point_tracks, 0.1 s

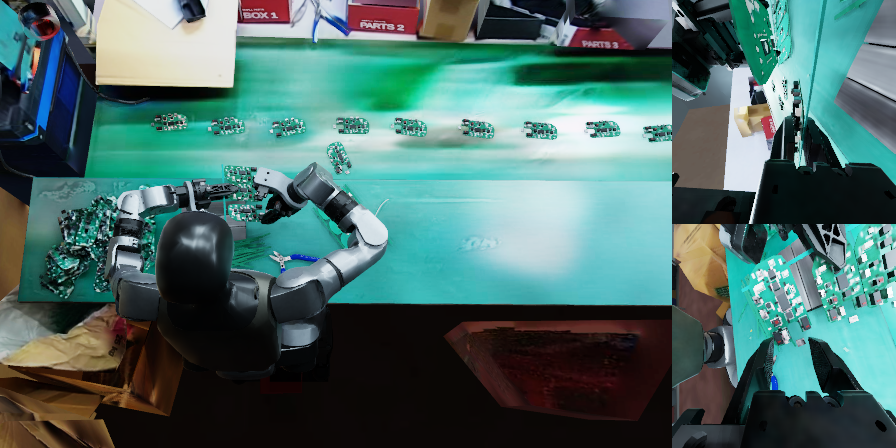R -154 -21 1344, -65 39 65, 19 -74 64, 37. L -231 -73 1377, 89 -15 43, -36 37 86, 7. Camera 1360, 0 -30 -95
0: (299.7, 191.2, 1.266)
1: (263.3, 224.0, 1.325)
2: (270.0, 205.2, 1.362)
10: (181.4, 198.8, 1.325)
11: (232.9, 194.4, 1.389)
12: (235.5, 189.4, 1.365)

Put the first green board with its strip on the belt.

0: (300.4, 191.1, 1.266)
1: (266.3, 217.5, 1.338)
2: (268.8, 210.9, 1.351)
10: (181.4, 198.9, 1.325)
11: (233.3, 193.8, 1.386)
12: (235.2, 190.2, 1.369)
